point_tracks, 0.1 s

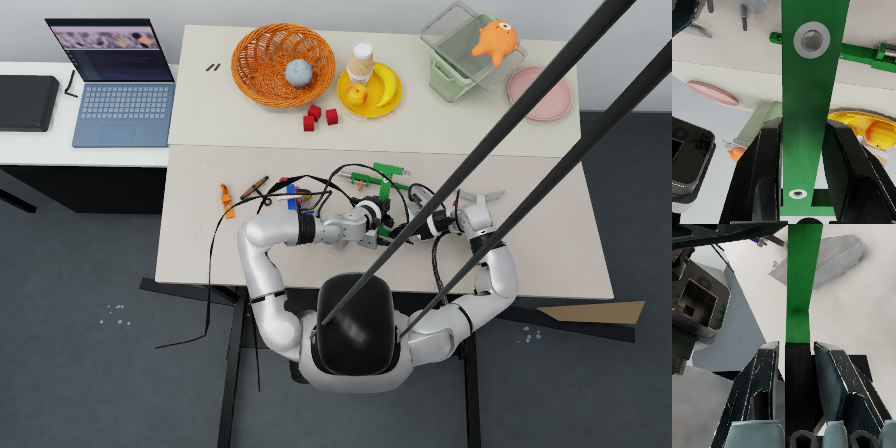R 138 21 991, -85 25 47, 42 -21 88, 21. L 111 -55 985, 45 -36 81, -89 -24 39, 20. Camera 1046, 1 -31 -95
0: (443.5, 220.0, 0.935)
1: (391.8, 235.1, 0.973)
2: (397.0, 231.1, 1.009)
10: (362.8, 218.5, 0.888)
11: (375.5, 198.6, 0.993)
12: (391.3, 202.4, 0.978)

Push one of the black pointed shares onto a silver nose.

0: (444.1, 220.6, 0.936)
1: (392.6, 235.7, 0.975)
2: (397.7, 231.8, 1.010)
10: (361.8, 217.6, 0.890)
11: (377.8, 199.1, 0.992)
12: (385.7, 200.9, 0.985)
